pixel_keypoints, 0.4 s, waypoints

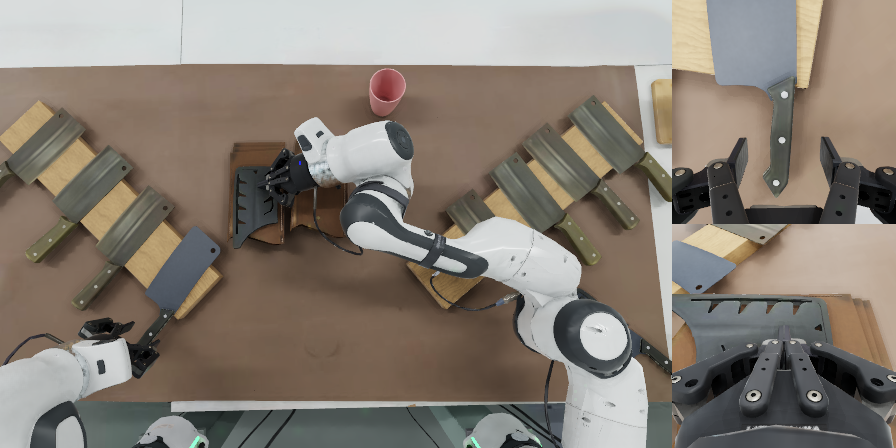R -159 -85 813, -79 16 60, 0 -97 26, 1. L -396 229 750, 6 2 100, 82 56 -6, 63. Camera 860, 0 -12 -99

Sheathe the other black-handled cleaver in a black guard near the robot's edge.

R468423500428447501429438499 L286679585338673571306637572
